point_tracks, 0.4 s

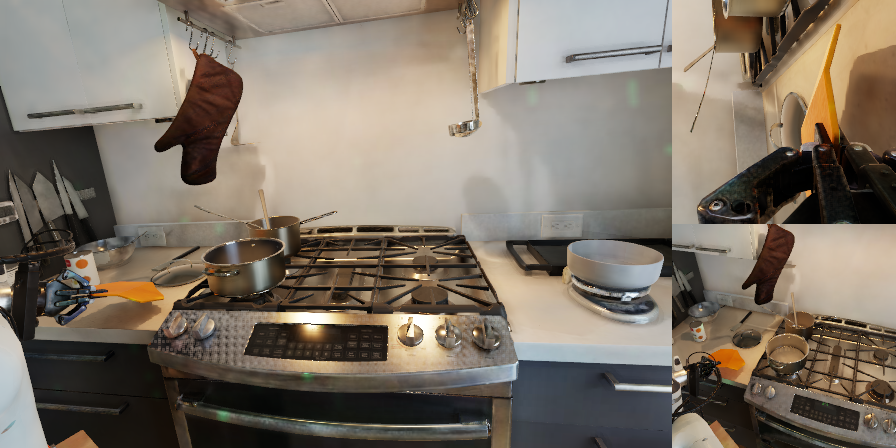R -572 168 869, 59 5 81, -7 100 -1, 6. Camera 429, -8 -96 -26
0: (38.1, 299.1, 0.773)
1: (100.8, 288.0, 0.869)
2: (100.0, 298.6, 0.869)

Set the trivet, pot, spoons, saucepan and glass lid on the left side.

0: (47.8, 321.8, 0.788)
1: (108.5, 305.5, 0.886)
2: (106.9, 321.6, 0.886)
